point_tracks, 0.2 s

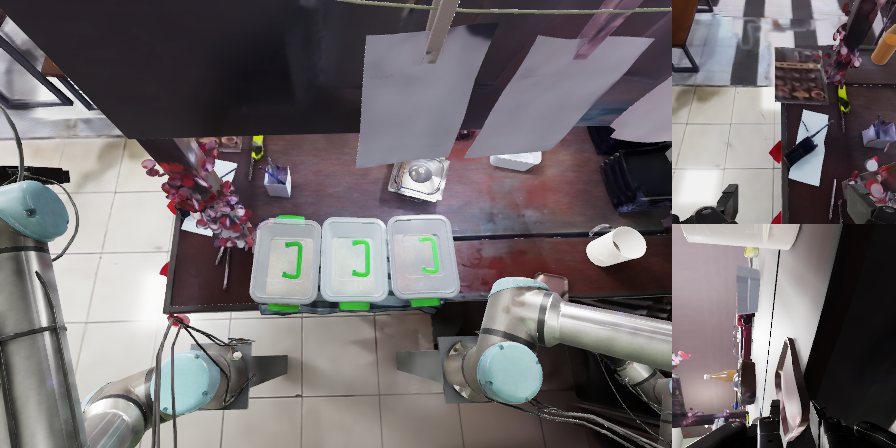R 715 265 1045, -53 -69 50, 13 52 85, 28. L -542 -86 644, 0 -12 99, 100 -3 0, 87. Camera 1094, 0 -35 -94
0: (610.1, 346.2, 0.985)
1: (577.0, 309.4, 1.025)
2: (569.8, 314.2, 1.066)
10: (-22.4, 176.7, 0.525)
11: (72.7, 176.8, 0.644)
12: (15.1, 178.5, 0.644)

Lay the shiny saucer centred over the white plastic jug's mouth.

0: (602.2, 347.3, 1.014)
1: (575.0, 310.8, 1.036)
2: (565.9, 313.4, 1.079)
10: (-22.5, 176.7, 0.525)
11: (72.7, 176.8, 0.644)
12: (15.0, 178.5, 0.644)
